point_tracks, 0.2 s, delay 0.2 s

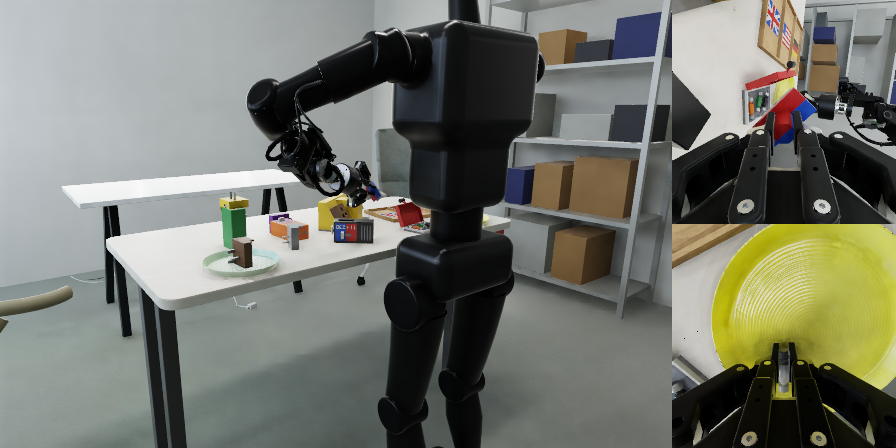R 411 -21 1592, 0 97 24, 99 -3 13, 12. L 101 -98 1344, 58 16 80, 21 -98 4, 19. Camera 369, 0 -97 -23
0: (457.6, 183.4, 1.563)
1: (451.0, 218.1, 1.590)
2: (459.8, 217.8, 1.594)
10: (347.7, 180.6, 1.248)
11: (371.9, 183.8, 1.345)
12: (369.2, 196.7, 1.344)

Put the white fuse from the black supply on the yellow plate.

0: (458.4, 183.1, 1.562)
1: (453.6, 217.8, 1.588)
2: (459.3, 217.6, 1.591)
10: (347.7, 180.6, 1.248)
11: (371.3, 187.0, 1.345)
12: (369.9, 193.7, 1.344)
